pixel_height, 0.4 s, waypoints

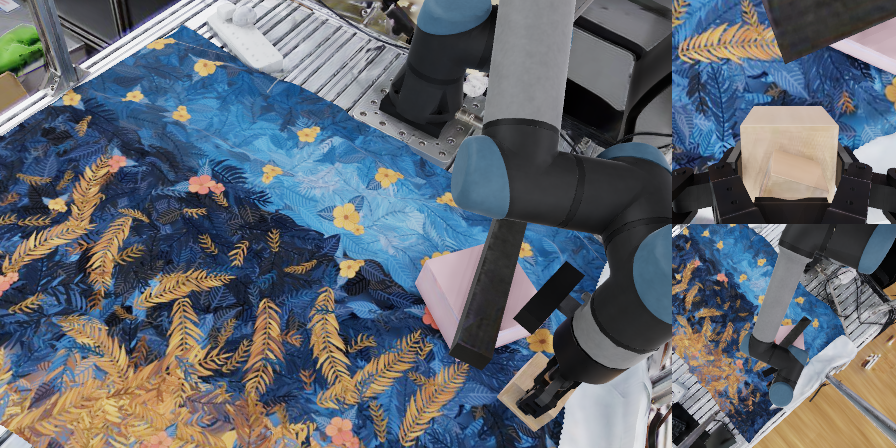R 345 640 256, 0 100 2, 71 -1 70, 57. Camera 776, 11 79 60, 99 -13 0

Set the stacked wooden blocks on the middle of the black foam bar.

R550381160499500500460
